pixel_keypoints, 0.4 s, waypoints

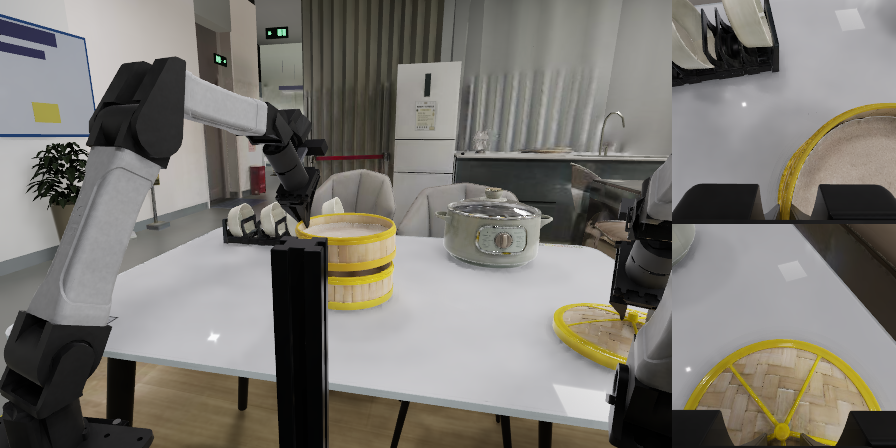R 472 147 568, 44 48 76, 81 14 -56, 28. L -72 -2 815, 30 60 74, 91 7 -42, 7. Camera 329, 0 -97 -24

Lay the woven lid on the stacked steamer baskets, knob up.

R814598505780628504815640509 L447451504472505505464504501
